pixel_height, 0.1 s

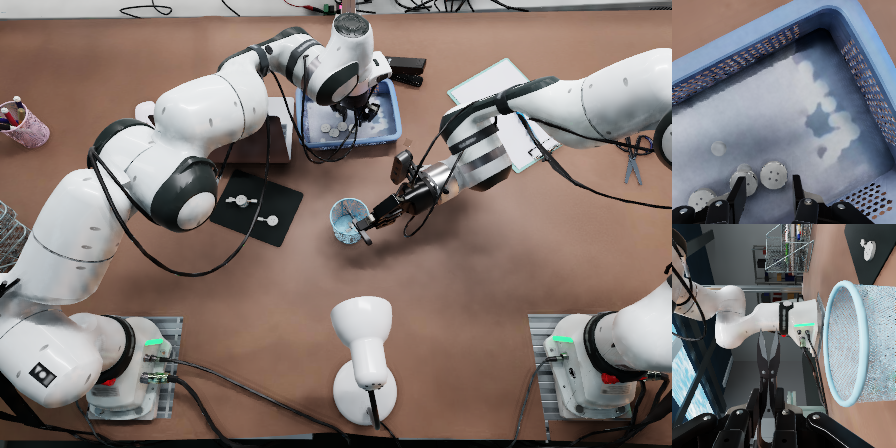R 43 872 293, -87 0 -49, 0 100 0, 17. L 28 981 636, 3 100 5, 93 -1 -36, 42. Camera 1028, -2 95 32, 100 2 0

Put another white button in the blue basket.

R363226156500500500499 L350118084494474502499
